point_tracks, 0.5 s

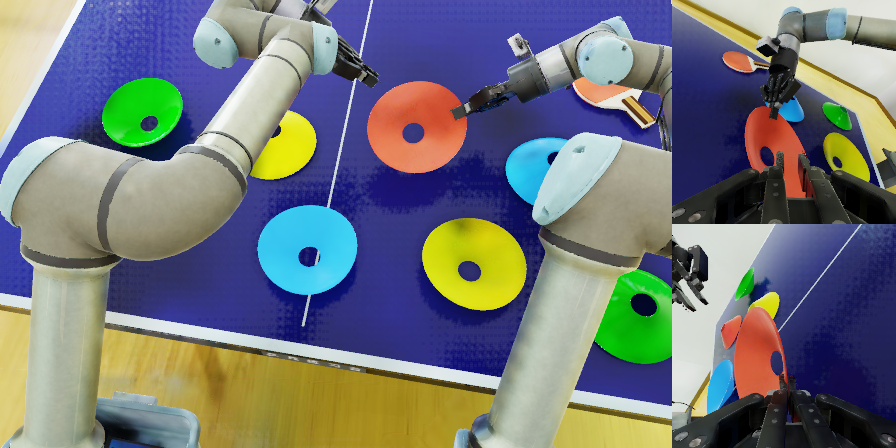R 251 -225 1146, -83 34 44, 44 -11 89, 3. L 63 -274 1061, 79 47 38, 2 60 -80, 18. Camera 1023, -3 -47 -88
0: (517.4, 85.9, 1.092)
1: (458.5, 112.4, 1.135)
2: (461.2, 113.1, 1.156)
10: (317.9, 39.6, 1.015)
11: (370.3, 82.0, 1.045)
12: (368.9, 74.0, 1.076)

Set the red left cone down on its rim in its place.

0: (516.7, 93.3, 1.119)
1: (460.2, 120.3, 1.167)
2: (464.1, 123.8, 1.183)
10: (317.9, 39.7, 1.015)
11: (370.3, 82.1, 1.045)
12: (368.8, 74.1, 1.076)
